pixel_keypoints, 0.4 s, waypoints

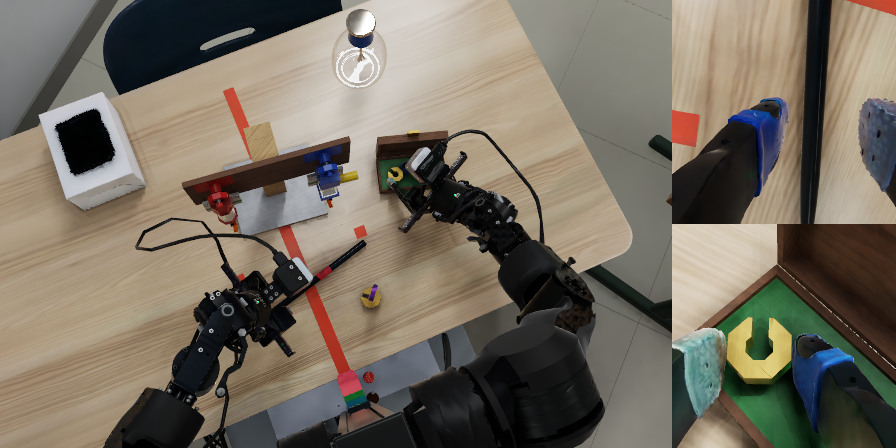R 103 -83 1127, -66 -38 65, 63 -75 20, 25. L -92 124 1049, 26 1 96, 62 77 -18, 29. Camera 1105, 0 -23 -97

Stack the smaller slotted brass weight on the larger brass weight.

R622496467560464470571444468 L412631500452638500432598500
